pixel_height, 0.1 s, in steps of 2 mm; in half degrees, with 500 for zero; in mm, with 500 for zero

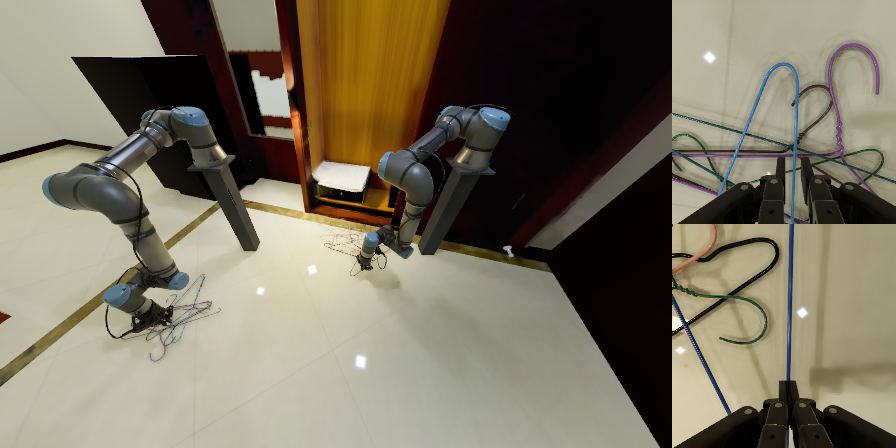R 172 1029 688, -3 100 6, 63 7 -77, 3. L -845 998 354, 0 100 1, -81 1 -59, 17. Camera 1075, 0 68 73, 100 0 0

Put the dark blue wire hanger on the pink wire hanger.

R357263021503483499497 L167322039500500500501
